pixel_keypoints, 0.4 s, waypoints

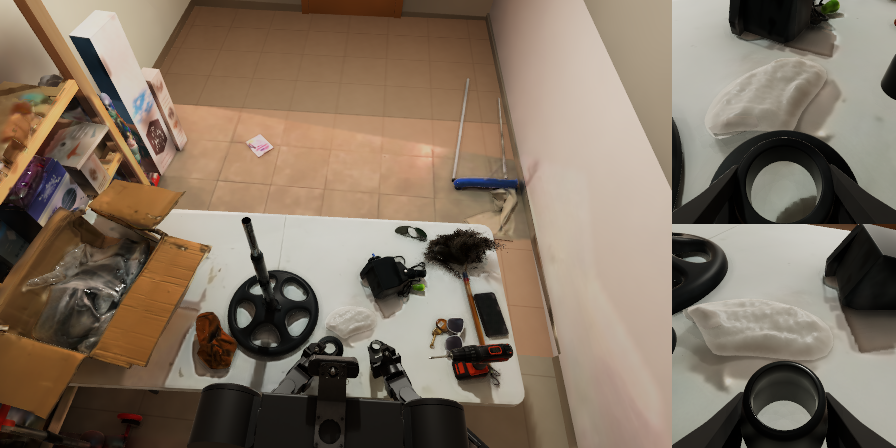R 138 427 1404, -35 -50 79, 93 -32 21, 46. L -24 431 1403, 56 -35 75, 78 53 -34, 52. Camera 1474, 1 -56 -83

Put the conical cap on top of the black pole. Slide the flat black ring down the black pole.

R555692409530655412535650407 L446689410475659418468650408
